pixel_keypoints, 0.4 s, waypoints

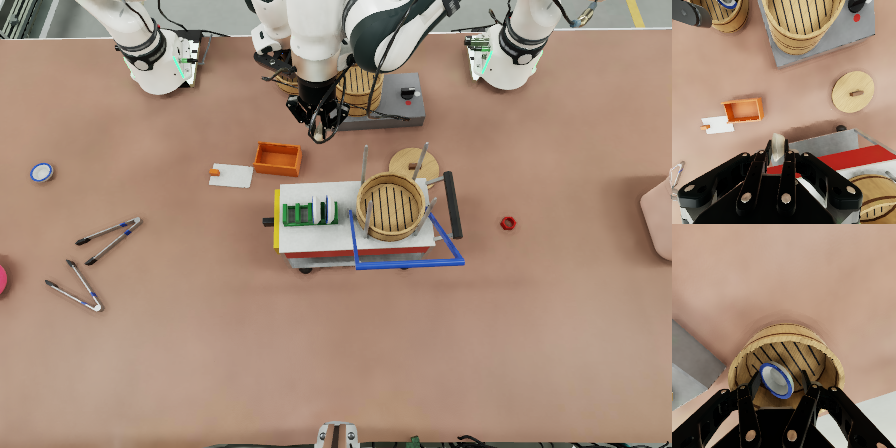R -107 -477 1149, 14 12 98, -88 -44 18, 70. L -39 -210 843, -1 47 88, 97 20 -10, 23. Camera 933, -2 -35 -94

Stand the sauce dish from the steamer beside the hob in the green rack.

R455238499479280498452263500 L430327648440380632433376630
